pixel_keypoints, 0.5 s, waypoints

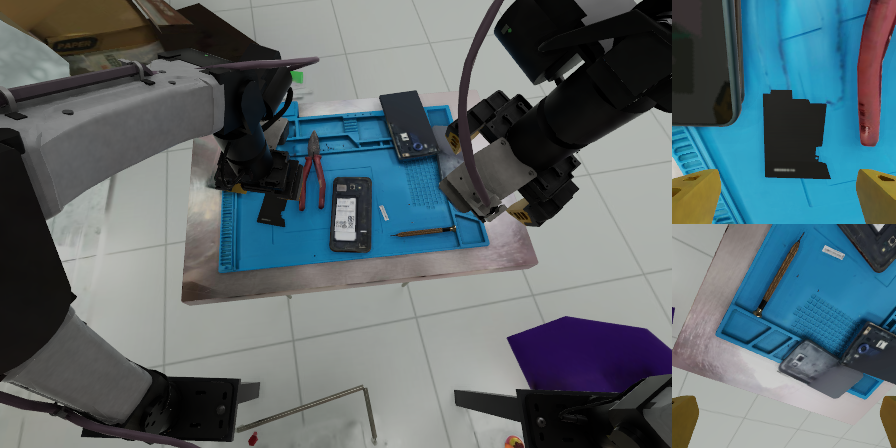R 192 -60 436, -11 25 96, -62 -77 13, 93. L -117 -57 575, 1 33 94, 99 14 -6, 69. Camera 566, 0 -40 -92

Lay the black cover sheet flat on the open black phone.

R719356500683482499620378501 L415393510457456506409446508
